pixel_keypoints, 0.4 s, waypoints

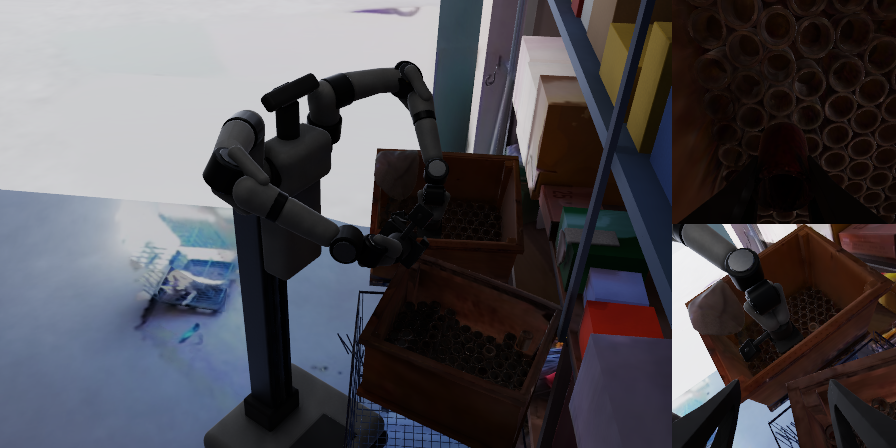R 177 19 1569, 44 -30 85, 75 63 -17, 55. L 264 41 1971, 3 50 87, 12 -86 49, 27. Base. Camera 2114, 0 -83 -56

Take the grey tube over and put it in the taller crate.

R557538500563496500590530500 L595498514592520512591536515
